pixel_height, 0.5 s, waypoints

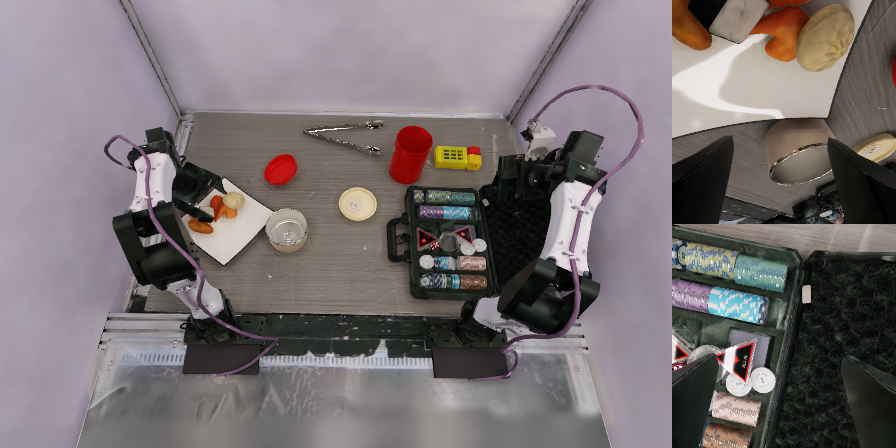R 437 757 503, -16 74 65, 98 6 17, 87. L -314 851 511, 12 97 23, 46 -26 85, 66. Camera 981, 1 88 47, 100 -1 0

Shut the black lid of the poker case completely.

R567176250515527479500 L194200115466417475501
